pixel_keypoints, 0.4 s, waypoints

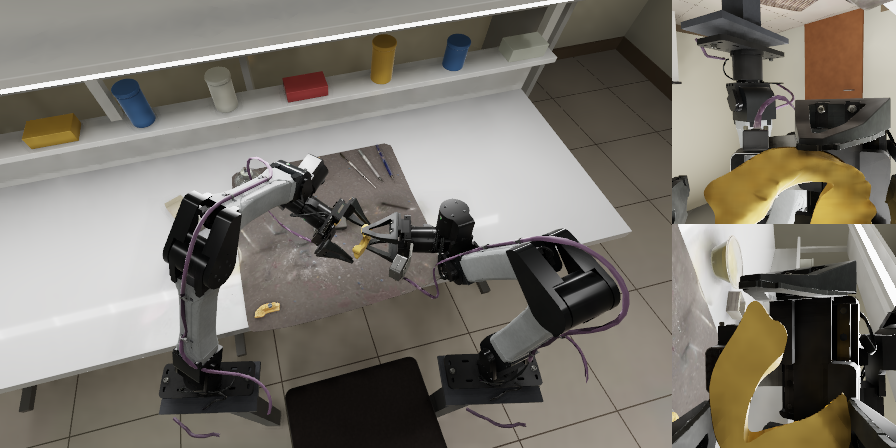R 72 31 825, -99 -2 12, -9 -54 -83, 58. L 49 40 830, 82 56 7, 48 -76 44, 88. Camera 908, -1 -52 -85

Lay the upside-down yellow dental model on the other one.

R588523500533532493532510507 L467471497524489499500549496
